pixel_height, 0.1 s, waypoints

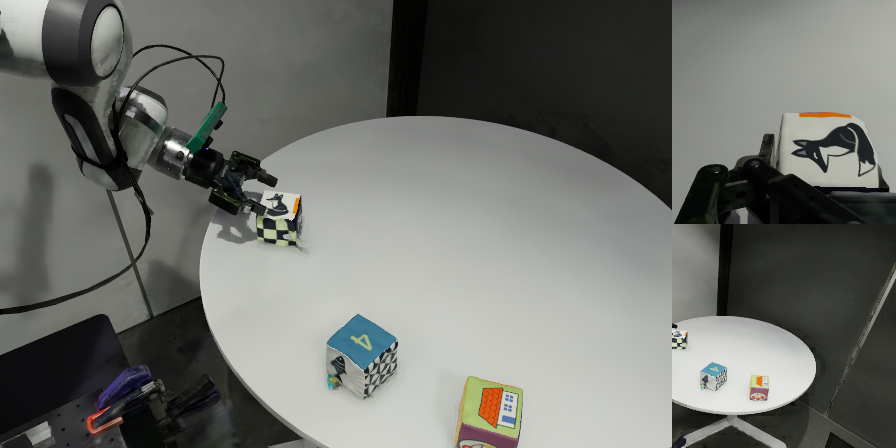R -124 653 841, 90 42 -14, -15 -1 -99, 88. Camera 747, 0 65 76, 100 0 0

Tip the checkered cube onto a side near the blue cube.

R275205068501500503500
